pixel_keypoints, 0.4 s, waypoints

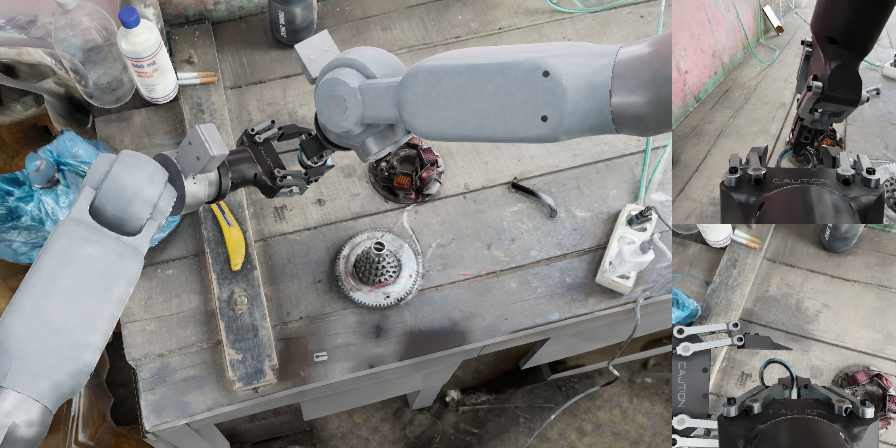R -14 -102 1004, -13 8 99, 87 -46 15, 6. L -24 -102 997, 71 -24 66, 49 84 -22, 59. Camera 1006, 0 -43 -90

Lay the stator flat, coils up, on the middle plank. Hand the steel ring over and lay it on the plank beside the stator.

R509360504491392504503383503 L413415501496428501467354502
